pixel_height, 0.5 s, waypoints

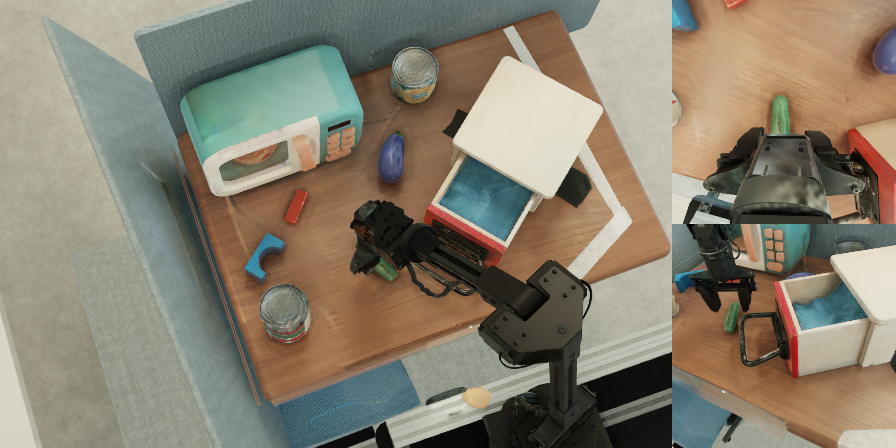R 59 1227 331, 1 100 1, 73 -1 69, 41. Camera 1266, 0 96 29, 100 0 0

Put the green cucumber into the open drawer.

R376260013500500500499
